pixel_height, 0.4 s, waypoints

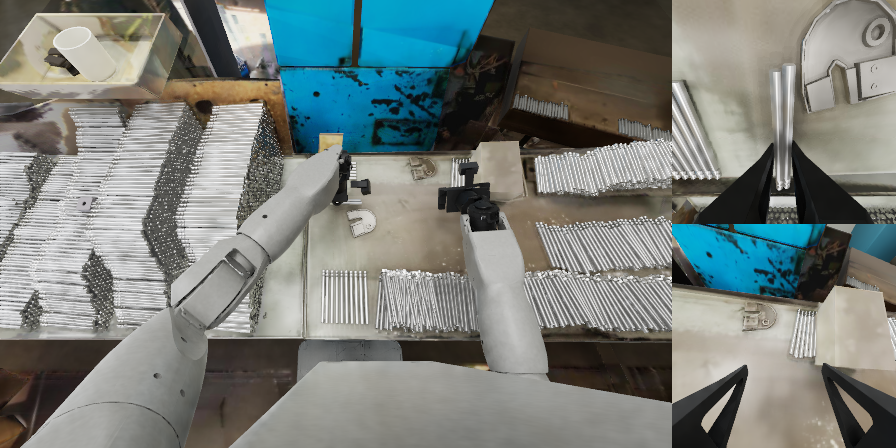R 365 720 432, 11 63 77, 98 -17 1, 89. L -2 802 440, 0 100 -1, -1 -1 -100, 20. Base. Head 0 66. Camera 840, -1 91 40, 100 1 0

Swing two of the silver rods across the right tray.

R457189120 L336202028502494500494
